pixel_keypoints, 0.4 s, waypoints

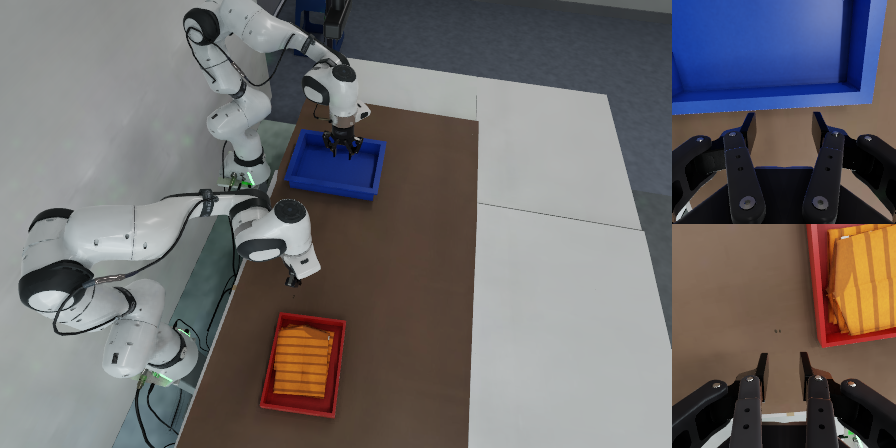R -109 158 1166, -2 54 84, -28 80 -53, 29. L 23 -247 1414, 0 54 84, 97 21 -14, 53. Camera 1270, 1 -54 -84

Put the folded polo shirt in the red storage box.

R458553498464568501458593497 L507361500515401501498395499
